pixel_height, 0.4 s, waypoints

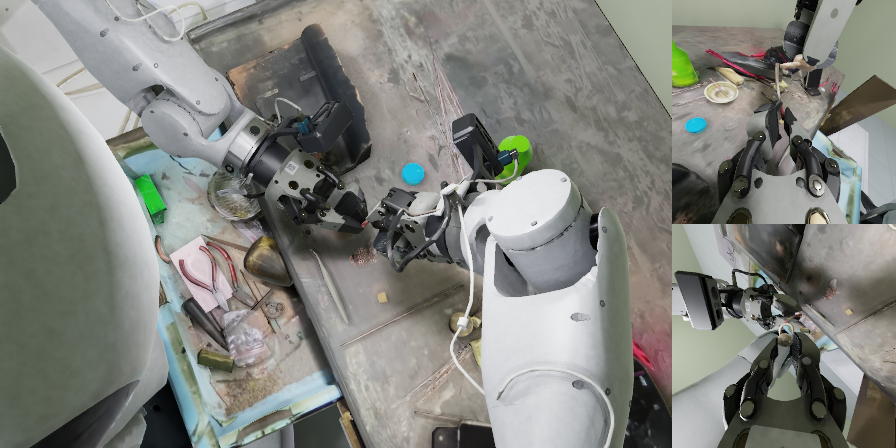R 50 748 237, -54 78 33, 61 63 -49, 19. L 24 814 256, 83 19 -53, -44 -36 -82, 2. Camera 941, 0 95 30, 100 0 0

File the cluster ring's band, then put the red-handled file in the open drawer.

R380222193500500500481 L367215149500500499498
